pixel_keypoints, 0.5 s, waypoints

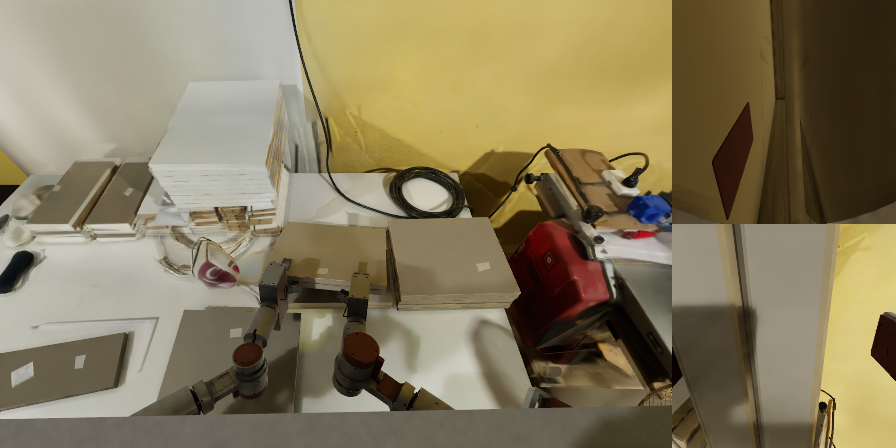R 69 150 862, 15 -48 86, 3 -87 -49, 84. L -139 127 909, 14 -49 86, -3 87 50, 38. Base. Head 0 50. Camera 909, -1 -65 -76

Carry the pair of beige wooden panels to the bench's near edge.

R521629518524604516527560517 L439610500452570490451562510 B500500500 E500499
